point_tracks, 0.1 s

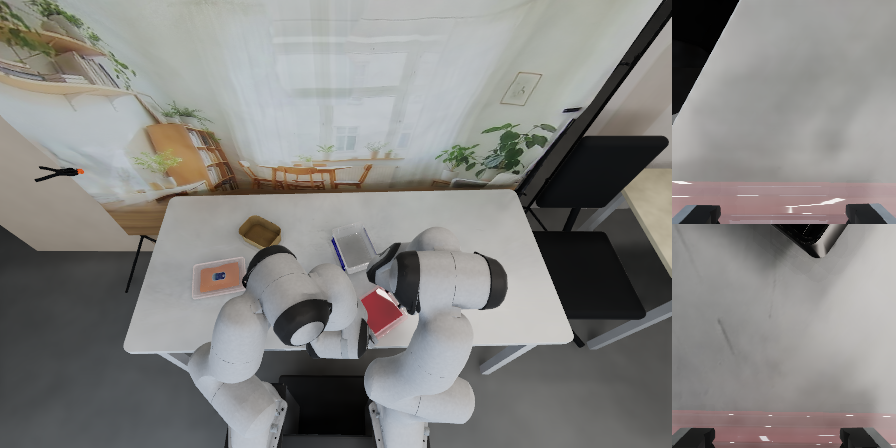R 212 268 1272, -21 66 72, 56 68 -47, 59. L 80 348 1231, 19 43 88, -57 -69 45, 58. Camera 1255, -1 -57 -82
0: (405.8, 279.4, 1.186)
1: (387.4, 289.2, 1.290)
2: (401.3, 306.1, 1.253)
10: (353.9, 316.1, 1.125)
11: (352.2, 313.8, 1.249)
12: (365.5, 331.8, 1.213)

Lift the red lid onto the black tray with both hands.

0: (414.3, 274.4, 1.154)
1: (395.2, 284.3, 1.260)
2: (408.4, 302.1, 1.221)
10: (363.3, 303.7, 1.097)
11: (363.2, 302.6, 1.221)
12: (375.8, 321.6, 1.182)
